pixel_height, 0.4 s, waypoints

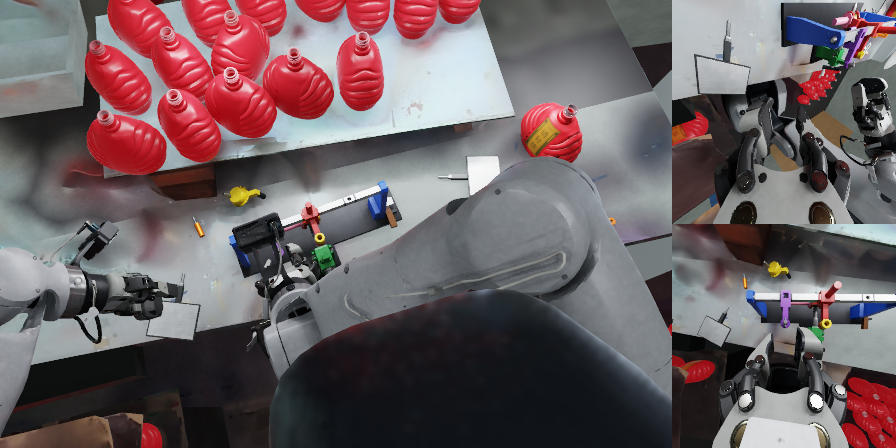R -89 855 223, -24 74 63, 93 -1 37, 30. L -281 876 171, 61 78 12, 73 -62 30, 29. Camera 1042, 0 95 32, 100 0 0

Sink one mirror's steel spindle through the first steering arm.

R282261186500500500501 L170287105486531538499
